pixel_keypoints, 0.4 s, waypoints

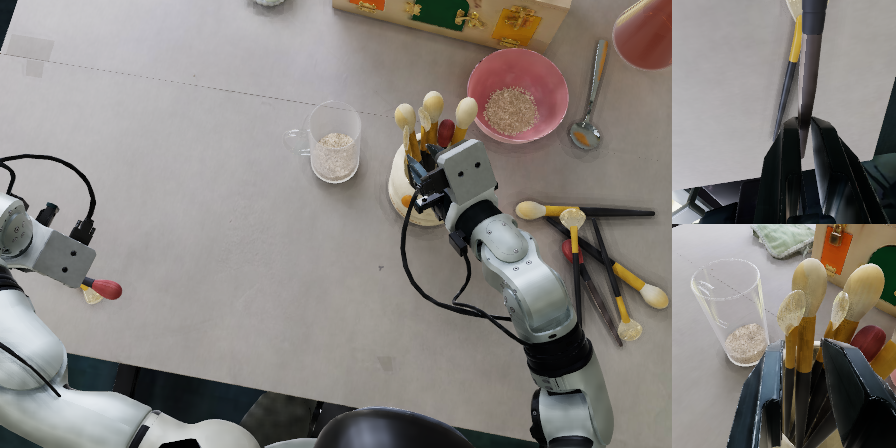R 101 -78 815, -46 -67 58, 87 -47 15, 21. L -368 44 852, -14 28 95, -35 88 -32, 7. Camera 908, 0 -25 -97

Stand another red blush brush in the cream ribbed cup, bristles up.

R663572471583464457611441458 L241471511287531510294509505
